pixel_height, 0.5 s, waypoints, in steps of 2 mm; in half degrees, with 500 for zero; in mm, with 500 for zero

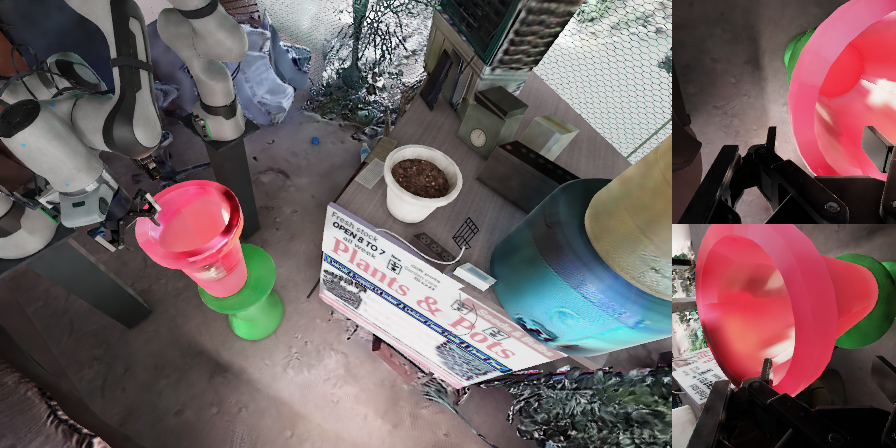R -443 720 606, 55 69 -46, -50 72 48, 87. L -398 684 392, 14 99 0, 52 -7 85, 77. Camera 1540, 8 83 55, 100 -10 0

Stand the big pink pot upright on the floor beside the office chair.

R158178410500500500501 L174241434523428524501
